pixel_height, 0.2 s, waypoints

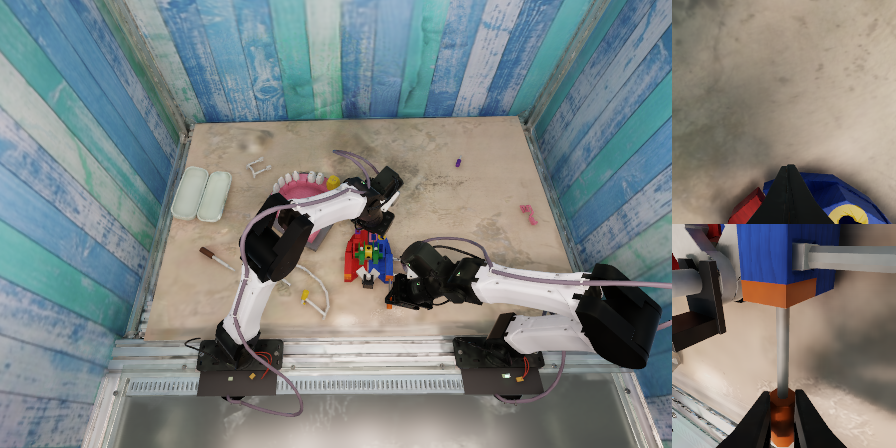R 118 891 299, -54 84 5, 84 55 -4, 13. L 92 894 513, 20 95 25, 84 -4 -55, 0. Camera 924, -2 86 50, 100 2 0

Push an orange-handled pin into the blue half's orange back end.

R391292037504503499495 L375230024495501502500
